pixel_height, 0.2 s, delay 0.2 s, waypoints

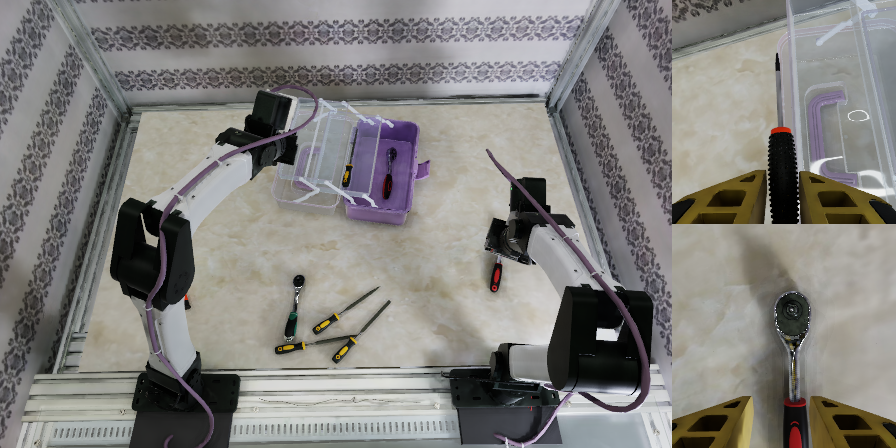R 340 896 452, 10 93 36, 94 3 -35, 28. L -136 789 656, 4 71 70, 97 14 -21, 14. Camera 965, -2 87 49, 100 2 0

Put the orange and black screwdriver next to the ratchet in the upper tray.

R507248069502500496501 L285135183500498501486
